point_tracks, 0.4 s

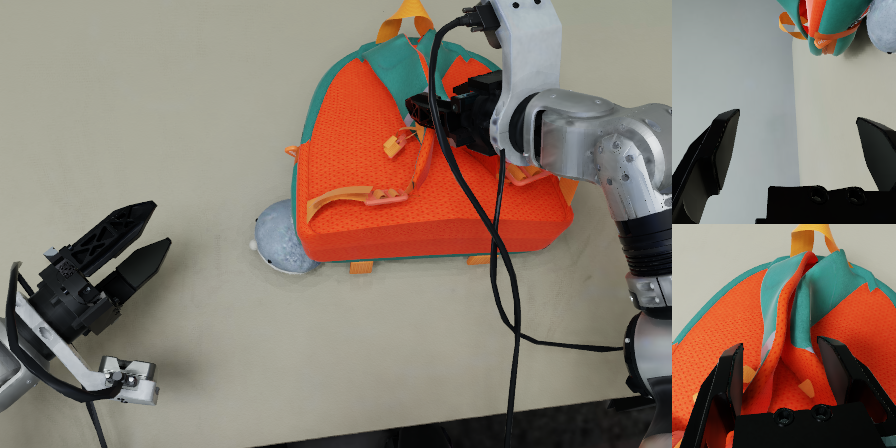R 94 -115 612, -49 -33 81, 87 -28 41, 49. L -158 6 576, 69 -65 32, -9 37 93, 82. Camera 681, 0 -35 -93
0: (533.3, 125.6, 0.515)
1: (406.9, 106.1, 0.598)
2: (468.2, 90.3, 0.626)
10: (35.8, 328.5, 0.537)
11: (161.4, 251.0, 0.623)
12: (141.6, 208.2, 0.529)

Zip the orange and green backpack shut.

0: (541.2, 132.2, 0.498)
1: (414.2, 118.6, 0.587)
2: (477.3, 89.6, 0.608)
10: (35.9, 328.5, 0.537)
11: (161.7, 251.4, 0.624)
12: (141.9, 208.3, 0.529)
